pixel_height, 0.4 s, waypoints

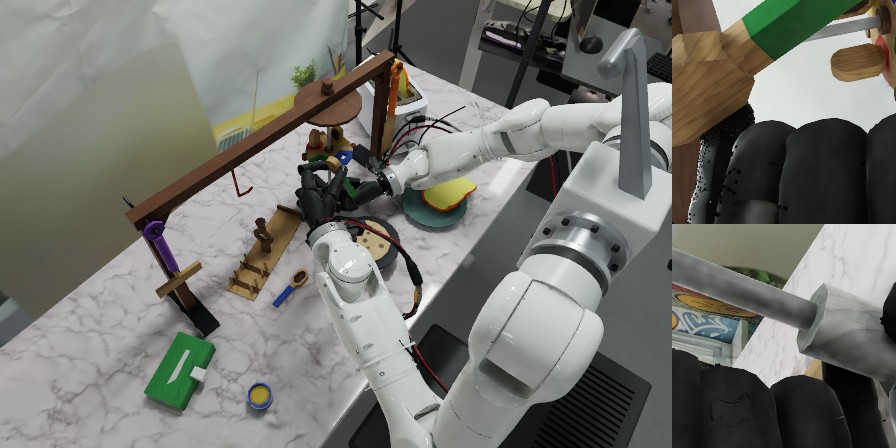R -23 1003 845, -75 48 45, 57 13 81, 20, tips 23 -138 206, 32 -151 190, 12 -122 113, 25 -126 115, 25 -115 98. L -8 729 672, 50 -36 78, -68 40 62, 28, tips -14 147 191, -4 175 195, -8 130 109, -4 126 98, 9 126 85. Camera 1052, 0 81 59, 100 0 0

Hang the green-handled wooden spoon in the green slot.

R330191050500500500480t499500500m500500500r500500500 L300144290522488476472t500500500i500500500
